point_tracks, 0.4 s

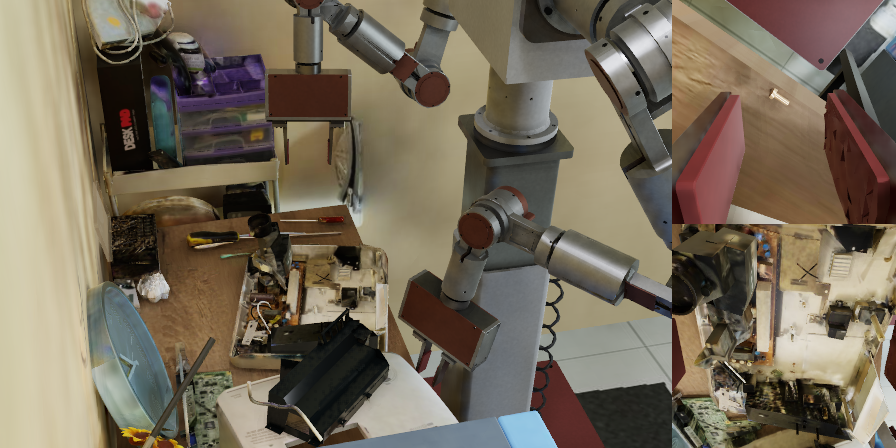R -51 -123 1814, -1 93 37, 100 0 3, 70. L 154 242 1631, -19 79 58, 72 51 -47, 27. Base. Camera 1158, 0 -83 -56
0: (308.3, 92.1, 1.769)
1: (283.5, 156.4, 1.813)
2: (333.0, 156.4, 1.816)
10: (448.5, 317.6, 1.561)
11: (441.1, 380.1, 1.620)
12: (419.0, 363.2, 1.642)
base: (0.000, 0.000, 0.000)

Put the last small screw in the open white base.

0: (308.2, 92.1, 1.769)
1: (283.8, 156.4, 1.813)
2: (332.7, 156.4, 1.816)
10: (427.2, 316.0, 1.566)
11: (425.7, 382.6, 1.614)
12: (416.5, 363.1, 1.652)
